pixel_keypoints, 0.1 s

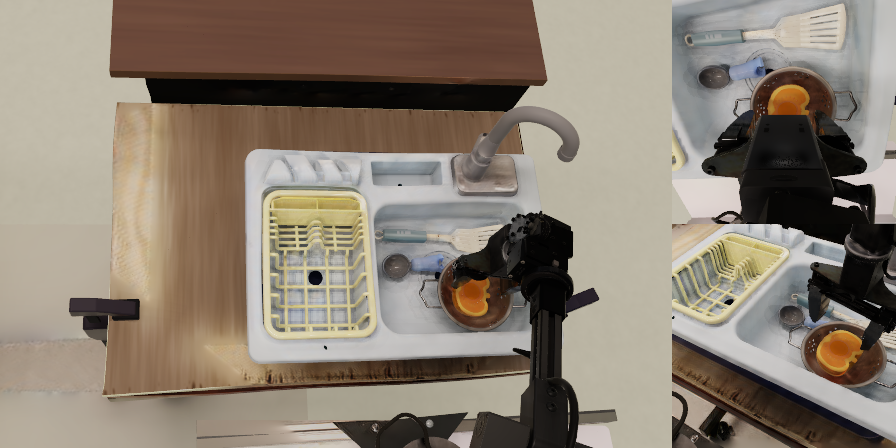R 178 68 883, -23 35 91, 97 14 20, 56. Camera 917, 16 -35 -92

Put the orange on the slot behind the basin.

R688550521615588520673597519
